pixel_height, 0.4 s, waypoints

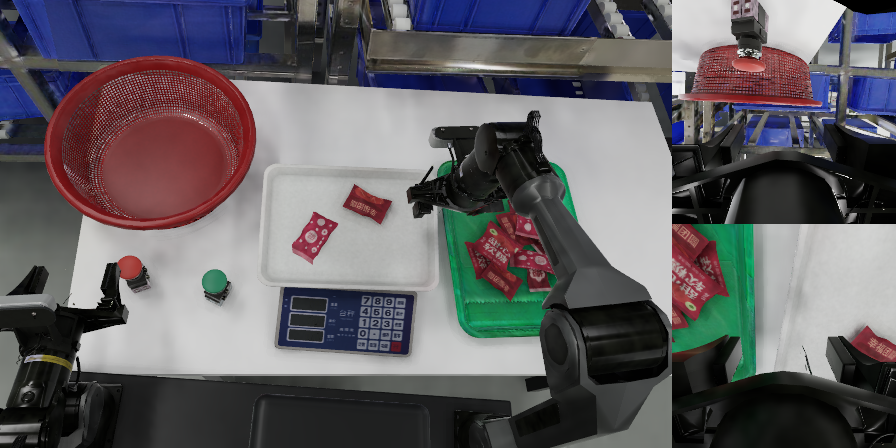R 247 710 351, -4 100 9, -99 -3 -11, 76. L -301 708 221, -5 30 95, -100 5 -7, 86. Camera 857, 9 91 41, 100 -10 0

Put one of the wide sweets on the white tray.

R474218137498540499504
